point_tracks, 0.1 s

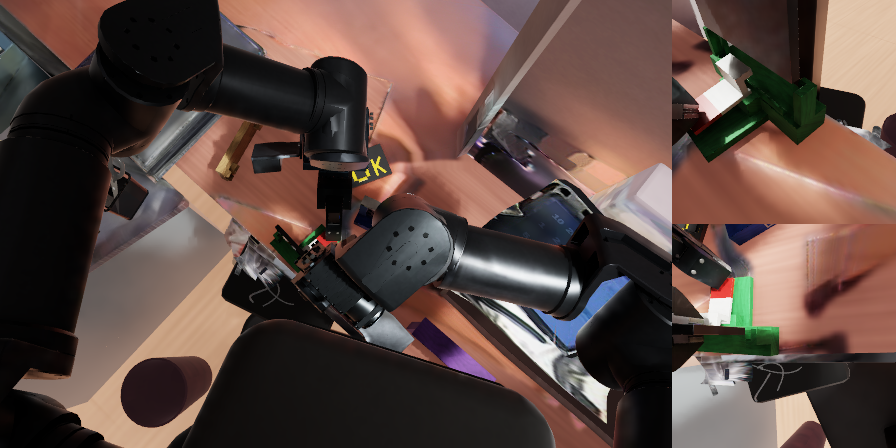R -30 69 744, -19 -1 98, -72 68 -13, 7. L -4 15 830, -2 79 62, 2 -62 79, 0. Camera 853, 0 -20 -98
0: (330.4, 277.8, 0.626)
1: (323.2, 262.4, 0.745)
2: (310.4, 274.5, 0.742)
10: (335.3, 173.6, 0.756)
11: (334.1, 229.0, 0.838)
12: (333.8, 236.4, 0.822)

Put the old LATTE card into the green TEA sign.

0: (329.6, 277.8, 0.626)
1: (321.2, 264.8, 0.745)
2: (311.8, 273.7, 0.742)
10: (335.2, 173.6, 0.756)
11: (334.1, 228.9, 0.838)
12: (333.9, 236.3, 0.823)
